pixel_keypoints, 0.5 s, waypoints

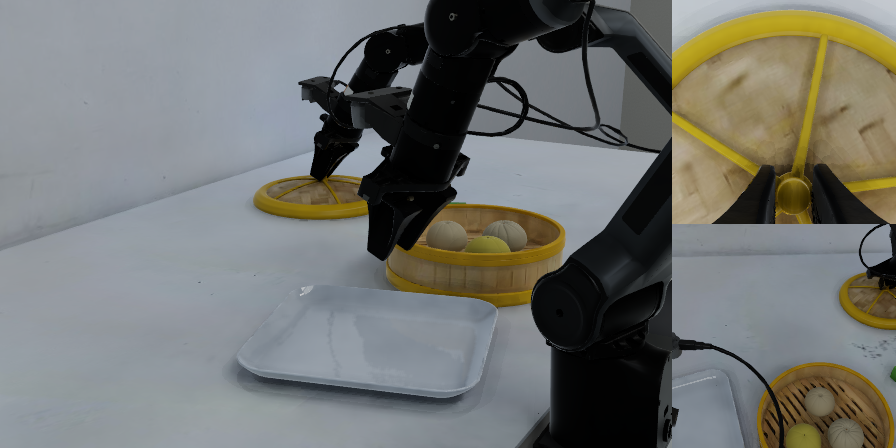R -23 -84 1453, -43 80 43, 40 -26 88, 16. L 53 14 885, -28 83 48, -63 22 -74, 32. Camera 387, 0 -96 -29

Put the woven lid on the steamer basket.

R560236412519349418525344410 L597356500537532498572511502
